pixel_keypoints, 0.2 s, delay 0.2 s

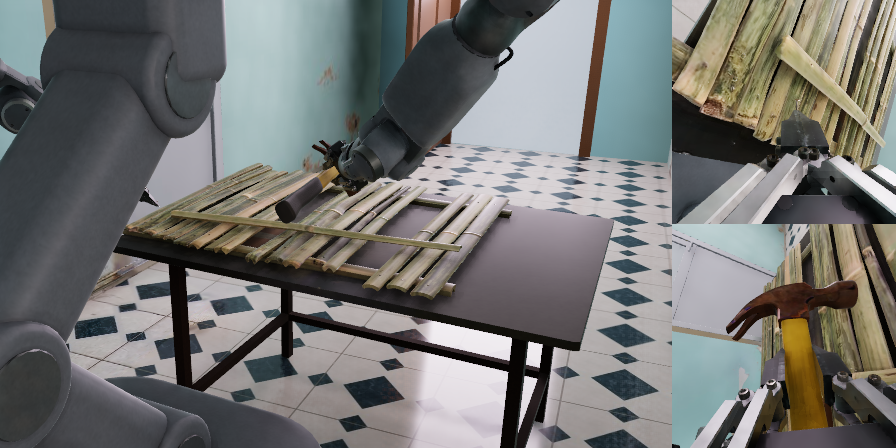R -12 -95 1307, -33 7 94, 55 82 13, 25. L -357 -41 1357, 65 57 49, 72 -68 -16, 0. Camera 483, 1 -95 -32

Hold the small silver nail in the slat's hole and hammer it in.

R487415509457415503462428503 L272420501326465501322472502
